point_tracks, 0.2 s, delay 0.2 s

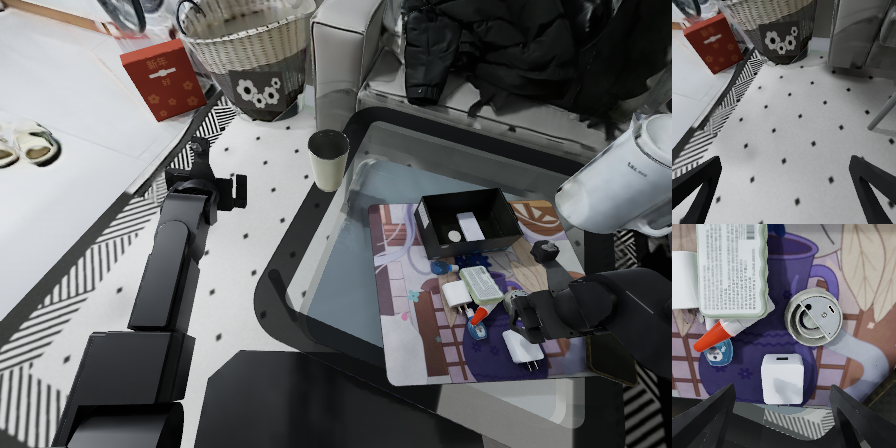R 333 163 499, -2 47 88, 99 -11 8, 72. L -256 -98 637, -10 -46 88, 99 8 15, 99. Base. Camera 581, 2 -49 -87
0: (591.3, 305.2, 0.393)
1: (509.6, 325.5, 0.495)
2: (561.3, 317.9, 0.503)
10: (198.7, 200.2, 0.531)
11: (244.9, 180.9, 0.646)
12: (186.3, 175.4, 0.628)
base: (0.000, 0.000, 0.000)

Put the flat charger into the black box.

0: (591.2, 317.9, 0.394)
1: (509.5, 336.5, 0.495)
2: (561.4, 328.1, 0.503)
base: (0.000, 0.000, -0.001)
